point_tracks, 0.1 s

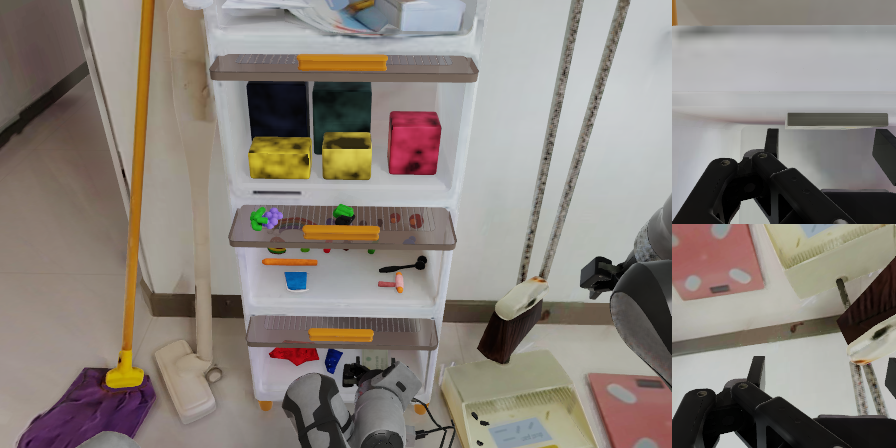R 427 111 795, 14 44 88, -96 -15 23, 89. L 87 307 1195, 4 -16 99, -100 -3 4, 73. Camera 947, 0 -83 -56
0: (657.6, 269.2, 0.689)
1: (666.6, 306.4, 0.783)
2: (586.6, 292.7, 0.808)
10: (377.2, 387.4, 1.077)
11: (354.4, 361.8, 1.197)
12: (396.6, 363.5, 1.194)

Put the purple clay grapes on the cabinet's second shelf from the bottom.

0: (657.6, 269.2, 0.689)
1: (666.7, 306.3, 0.783)
2: (586.6, 292.7, 0.808)
10: (377.6, 390.6, 1.056)
11: (354.1, 364.6, 1.176)
12: (397.0, 366.1, 1.173)
